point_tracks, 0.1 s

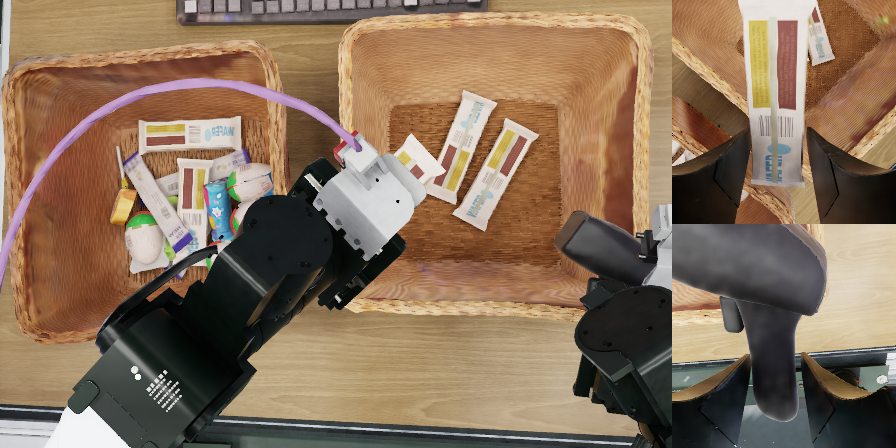R 245 104 592, 13 -37 92, 99 9 -11, 40. L 19 -3 614, 59 -47 66, 68 72 -9, 45. Camera 855, -11 -3 -99
0: (657.7, 431.2, 0.482)
1: (580.9, 338.5, 0.596)
2: (651.5, 346.1, 0.589)
10: (270.7, 291.8, 0.535)
11: (381.0, 246.6, 0.611)
12: (332.2, 195.2, 0.617)

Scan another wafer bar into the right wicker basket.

0: (657.3, 430.6, 0.482)
1: (604.0, 340.7, 0.594)
2: (627.6, 343.2, 0.591)
10: (289.2, 294.8, 0.522)
11: (396.6, 230.9, 0.592)
12: (344.5, 186.9, 0.598)
